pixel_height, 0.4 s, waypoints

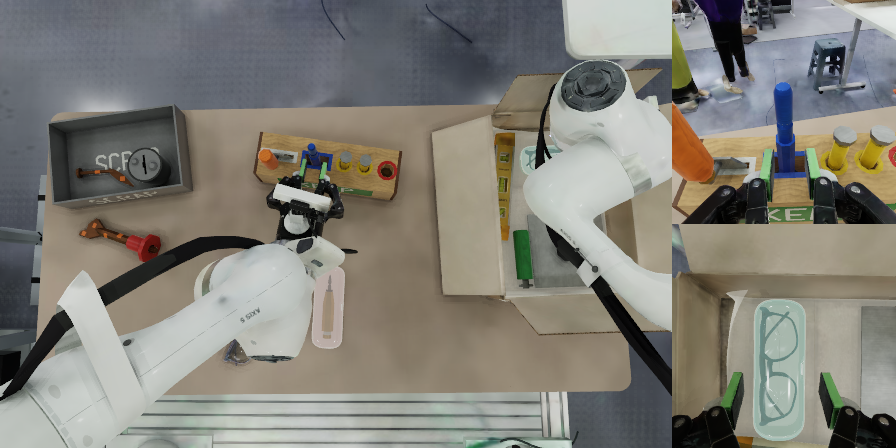R 445 819 231, 43 90 1, 3 0 -100, 69. L -51 779 191, 14 36 92, 99 0 -15, 31. Camera 904, -1 99 11, 100 1 0

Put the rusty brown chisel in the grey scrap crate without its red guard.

R574152085500500500500 L294162257453485485499
